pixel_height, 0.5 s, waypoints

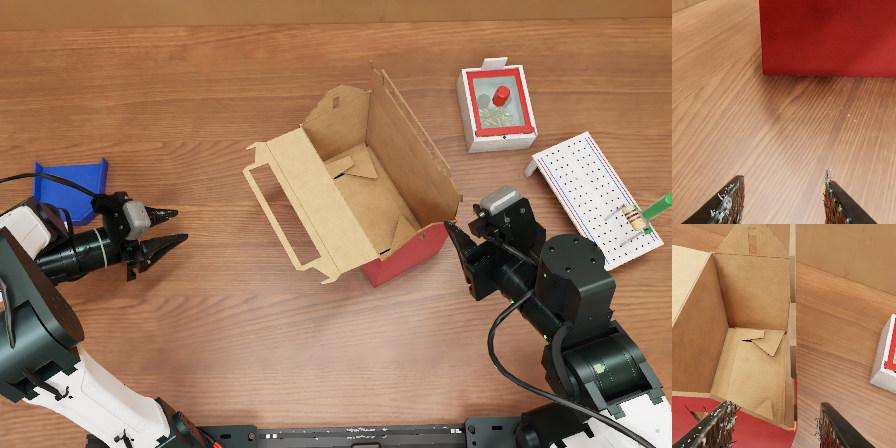R 165 685 246, -44 43 79, 86 -5 51, 36. L -244 812 283, 84 35 42, 45 -1 -89, 39. Camera 910, 0 94 33, 100 0 0

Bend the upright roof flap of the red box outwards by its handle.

R467217238504500503501 L174227098500500500501
